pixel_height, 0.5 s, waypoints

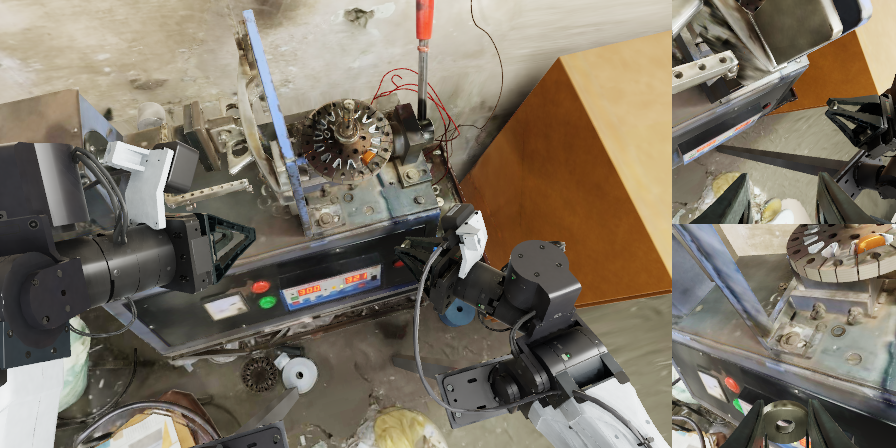R 104 581 137, -75 39 53, 66 35 67, 22. L -112 431 117, 58 71 40, 81 -56 -19, 34. Camera 1015, 0 96 29, 100 0 0

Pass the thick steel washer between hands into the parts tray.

R438242330484503475478 L184208602526545575491
